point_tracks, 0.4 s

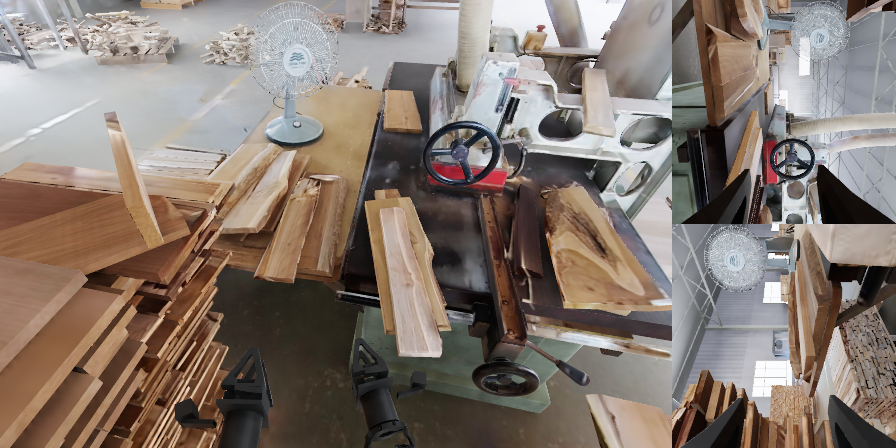R 49 259 681, -24 -66 71, 0 73 68, 52. L -141 237 579, 1 -67 74, 1 -74 -67, 41. Base. Head -16 42. Camera 725, 0 -74 -67
0: (379.4, 412.7, 0.595)
1: (361.0, 341.7, 0.656)
2: (359.3, 358.4, 0.705)
10: (239.6, 439.0, 0.490)
11: (252.6, 351.4, 0.559)
12: (258.1, 367.9, 0.600)
base: (0.000, 0.000, 0.000)
head: (-0.282, 0.741)

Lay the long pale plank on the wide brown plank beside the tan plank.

0: (411.5, 426.4, 0.588)
1: (389.8, 353.3, 0.649)
2: (385.9, 369.4, 0.698)
10: (239.8, 438.8, 0.490)
11: (252.8, 351.3, 0.559)
12: (258.3, 367.8, 0.600)
head: (-0.282, 0.742)
